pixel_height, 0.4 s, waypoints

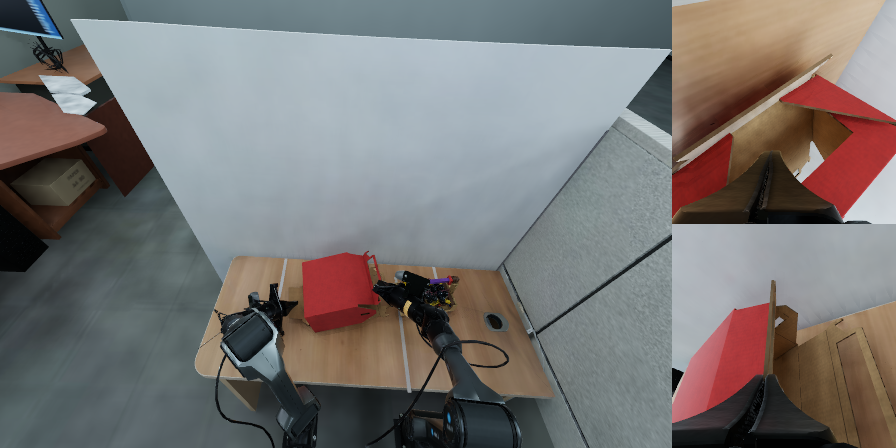R 163 744 454, -43 46 78, 80 59 10, 2. L -120 853 441, 64 50 58, -16 -65 74, 0. Camera 924, 2 72 69, 100 -3 0

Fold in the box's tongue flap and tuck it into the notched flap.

R383285176498498523498 L293303071
